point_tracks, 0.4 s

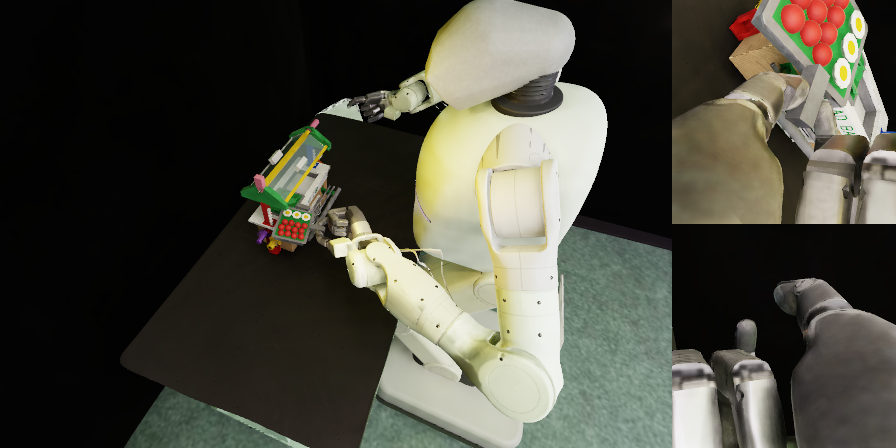R 51 -428 1261, -98 20 -10, 11 1 -99, 26, tips -32 -79 199, -28 -110 198, -15 -76 100, 4 -80 92, 22 -87 79. L -44 12 901, -90 -3 44, 26 -84 48, 12, tips -30 94 190, -30 113 190, -12 79 98, 5 80 91, 24 86 80. Camera 863, 0 -65 -76
0: (382.2, 99.9, 1.273)
1: (349.2, 107.2, 1.284)
2: (351.1, 103.0, 1.238)
3: (-0.032, -0.079, 0.199)
4: (-0.028, -0.110, 0.198)
5: (-0.015, -0.076, 0.100)
6: (0.004, -0.080, 0.092)
7: (0.022, -0.087, 0.079)
10: (362.1, 230.6, 0.849)
11: (320.5, 223.6, 0.909)
12: (317.0, 234.1, 0.894)
13: (-0.030, 0.094, 0.190)
14: (-0.030, 0.113, 0.190)
15: (-0.012, 0.079, 0.098)
16: (0.005, 0.080, 0.091)
17: (0.024, 0.086, 0.080)

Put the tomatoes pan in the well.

0: (382.2, 99.9, 1.273)
1: (349.1, 107.4, 1.285)
2: (351.2, 103.0, 1.236)
4: (-0.027, -0.109, 0.198)
10: (364.8, 222.7, 0.858)
11: (323.4, 217.2, 0.917)
12: (321.0, 223.6, 0.908)
